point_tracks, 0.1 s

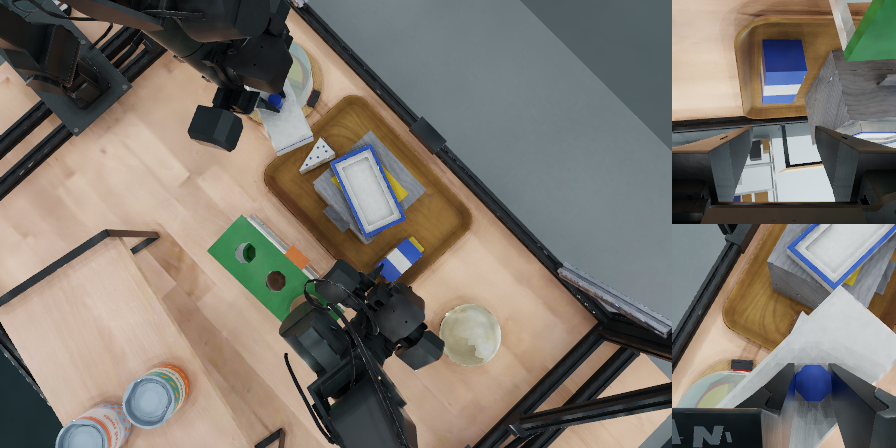R -80 -161 559, 47 24 85, -35 94 -7, 17. L 84 85 634, 38 -55 74, -77 -63 -8, 50. Camera 732, 0 -7 -100
0: (207.5, 45.9, 0.457)
1: (279.3, 87.4, 0.560)
2: (269.1, 113.4, 0.558)
10: (366.2, 343.7, 0.545)
11: (374.5, 266.9, 0.631)
12: (410.8, 296.5, 0.636)

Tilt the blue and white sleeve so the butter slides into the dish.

0: (207.6, 45.8, 0.457)
1: (277.0, 93.2, 0.560)
2: (271.5, 107.3, 0.558)
10: (347.8, 328.1, 0.562)
11: (366.2, 265.3, 0.659)
12: (397.4, 297.9, 0.656)
